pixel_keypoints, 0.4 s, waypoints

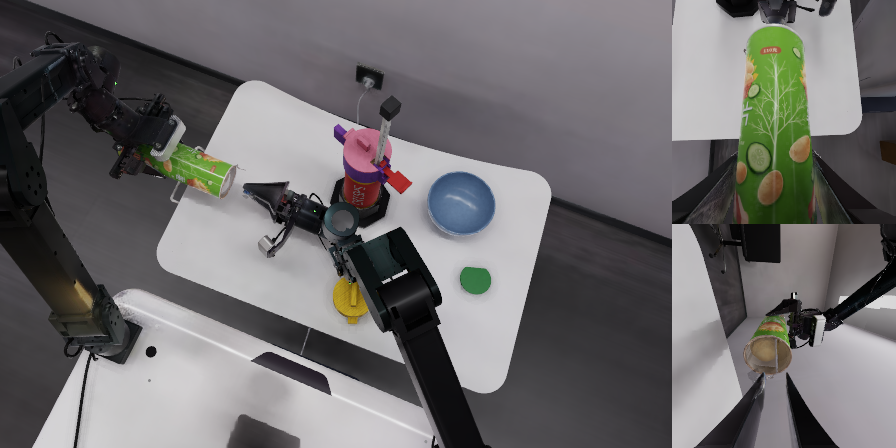R -158 -63 863, -92 -39 -3, 13 -24 -96, 23. L -313 -123 878, 46 44 77, -37 88 -28, 68. Camera 912, 0 -30 -95

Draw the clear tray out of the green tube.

R463478499404444498403435504 L283345500329419507341387494
